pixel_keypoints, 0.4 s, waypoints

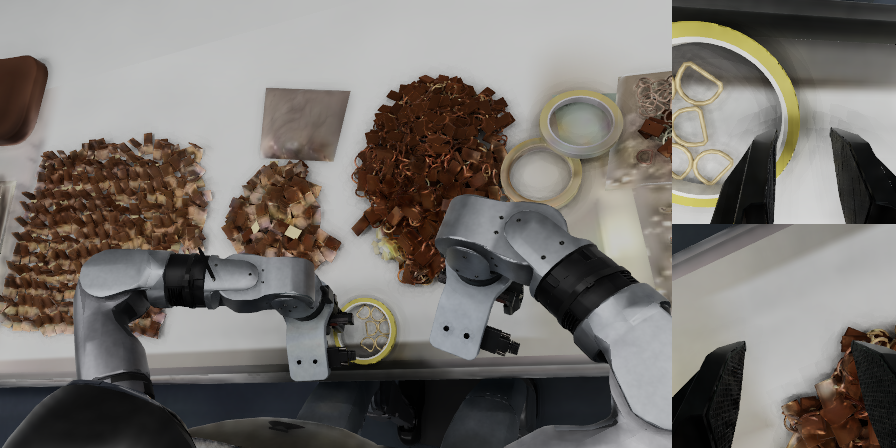R 173 87 595, 29 45 85, -86 -26 43, 49. L -10 149 725, 26 46 85, -97 13 22, 24. Camera 705, -36 -25 -90

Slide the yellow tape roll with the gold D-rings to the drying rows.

R644551500681628498618597502 L449624515463666513490663515
